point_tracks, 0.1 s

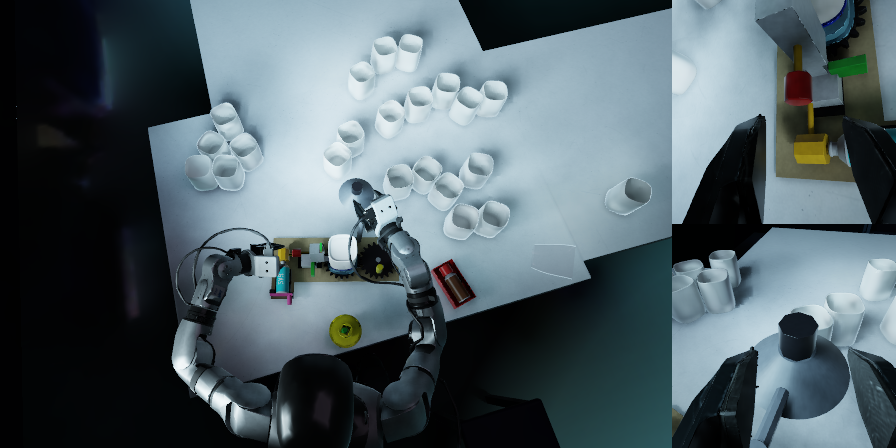R 71 -61 1006, -47 -71 53, 87 -46 16, 49. L -139 81 1053, 70 -10 71, 2 99 13, 42. Camera 1150, 0 -33 -94
0: (392.7, 234.3, 0.942)
1: (353.3, 205.0, 1.001)
2: (377.9, 192.0, 1.011)
10: (239.6, 264.2, 0.968)
11: (281.1, 268.2, 1.057)
12: (280.3, 243.9, 1.049)

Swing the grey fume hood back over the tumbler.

0: (389.5, 229.4, 0.951)
1: (350.8, 200.5, 1.009)
2: (375.0, 187.8, 1.020)
10: (239.6, 264.2, 0.967)
11: (281.0, 268.1, 1.056)
12: (280.2, 243.9, 1.049)
